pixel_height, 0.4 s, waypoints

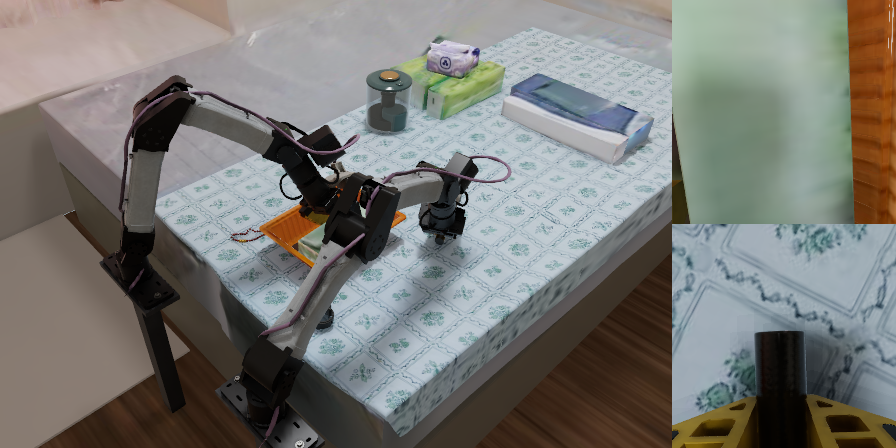R 242 923 1088, 16 88 45, 95 -1 -32, 19. L 4 870 1052, 50 86 -8, 63 -43 -65, 94. Camera 943, 0 64 77, 100 0 0

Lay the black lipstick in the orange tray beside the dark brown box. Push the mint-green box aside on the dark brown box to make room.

R442233016499500501481 L344229063499499500501
